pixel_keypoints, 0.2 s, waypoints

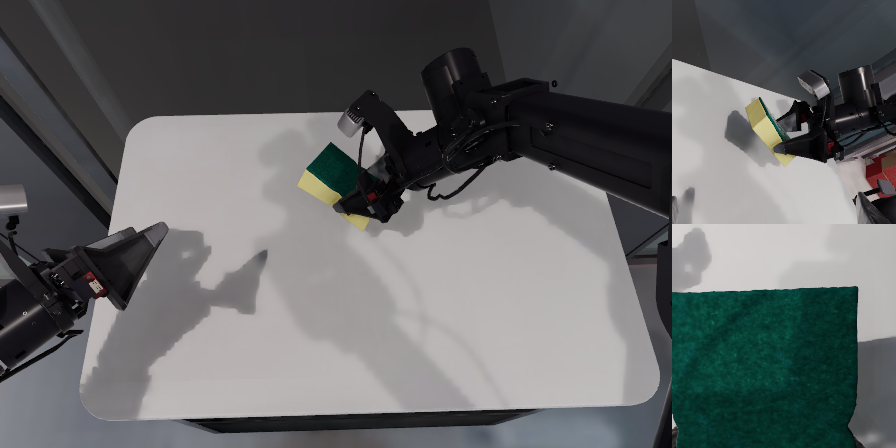R 25 -40 650, -71 30 64, 42 -55 72, 62. L -187 12 479, 62 -57 54, 62 -6 -78, 88. Camera 641, 0 -44 -90

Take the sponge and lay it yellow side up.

R592415478496471470515444456 L191629508330506489304519503
